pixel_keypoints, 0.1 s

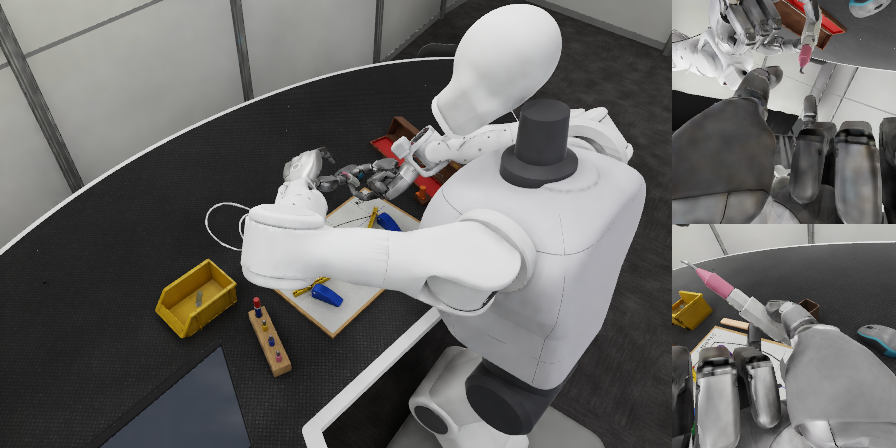R 41 -116 1388, -99 -15 5, 15 -98 14, 18, tips -49 -83 194, -48 -110 195, -28 -79 95, -8 -80 88, 11 -87 81. L 2 -131 1296, 53 1 85, -54 -77 35, 37, tips -51 76 191, -50 123 192, -26 85 90, -5 87 85, 13 92 75. Camera 1111, 0 -69 -73

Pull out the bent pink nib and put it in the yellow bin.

R561444500516439501517428499t500500500i500500500 L474412504495406505509435503t500500500i500500500
